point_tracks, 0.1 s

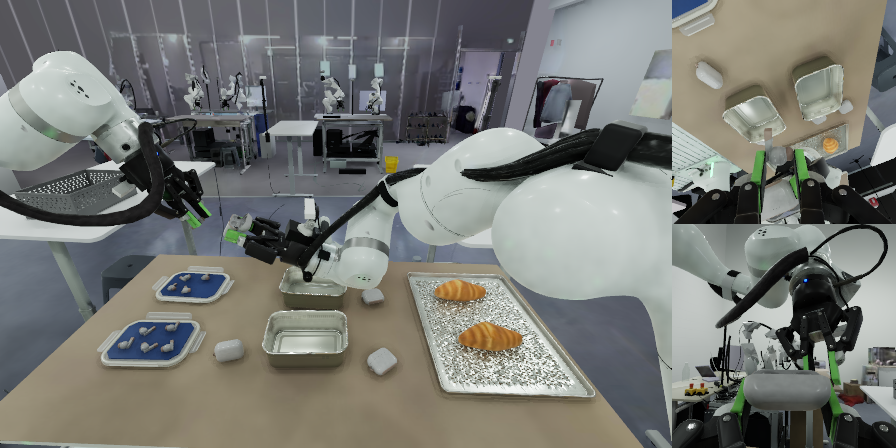R -213 8 609, -89 -34 -30, -13 -44 89, 60. L -298 -14 641, 50 75 43, 30 -62 73, 23. Camera 575, 1 -90 -44
0: (287.6, 246.2, 0.645)
1: (229.3, 237.1, 0.574)
2: (236.2, 219.4, 0.644)
10: (157.2, 171.9, 0.589)
11: (205.2, 211.9, 0.657)
12: (192.5, 223.9, 0.625)

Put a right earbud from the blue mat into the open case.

0: (287.7, 246.2, 0.645)
1: (231.2, 232.2, 0.591)
2: (234.7, 223.5, 0.626)
10: (154.3, 165.6, 0.551)
11: (210.6, 204.5, 0.606)
12: (206.7, 209.6, 0.590)
